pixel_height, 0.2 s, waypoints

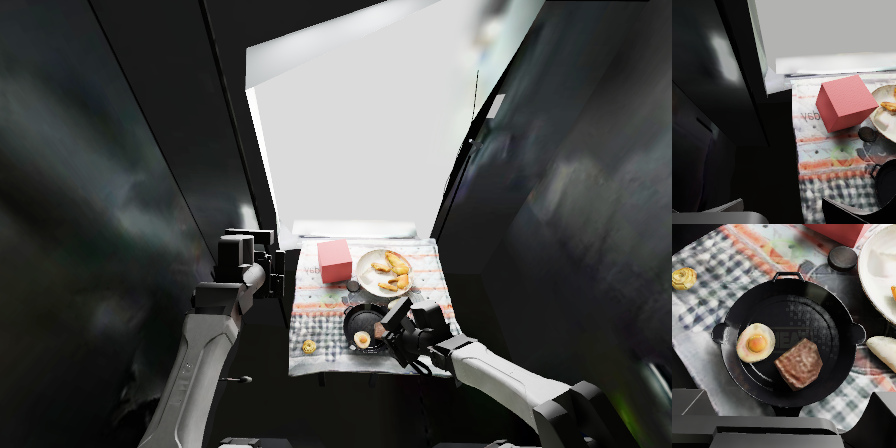R 171 817 317, -47 77 44, 68 -1 74, 45. L -172 606 387, 4 66 75, 100 1 -6, 74. Camera 853, 0 72 70, 100 0 0

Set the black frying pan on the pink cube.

R397349025499499499501 L264284246500500500500
